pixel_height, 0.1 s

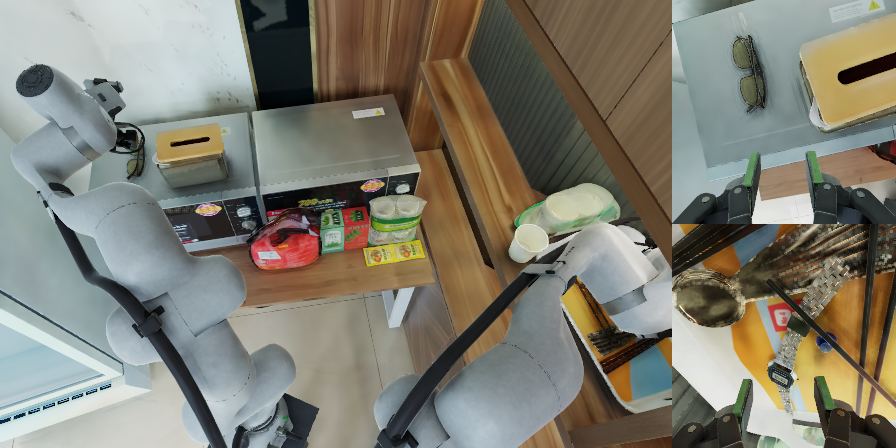R 611 857 379, 25 91 32, -96 27 -1, 52. L -537 837 734, -4 93 36, 100 5 -2, 39. Camera 1331, 0 85 52, 100 0 0

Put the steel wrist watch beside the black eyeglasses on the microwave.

R623278460496502526499 L141157493502512499501
